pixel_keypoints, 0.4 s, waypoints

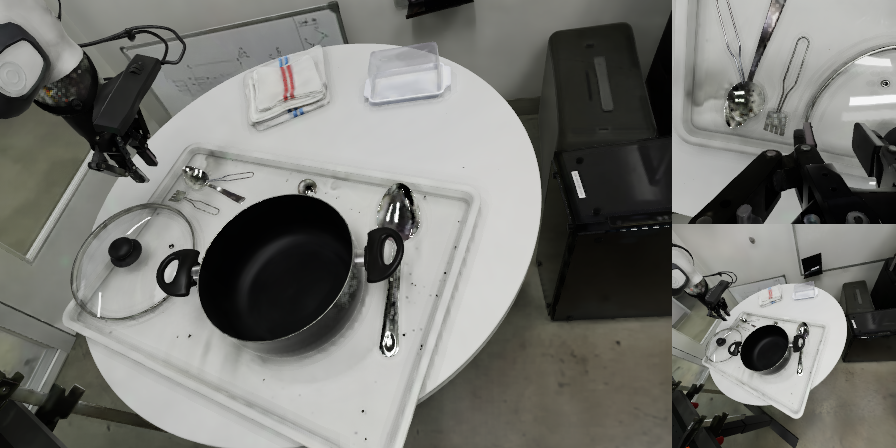R -331 -95 753, 23 53 82, -21 85 -49, 34. Camera 615, -27 -54 -79

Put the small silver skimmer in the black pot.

R348337640384388622380422617
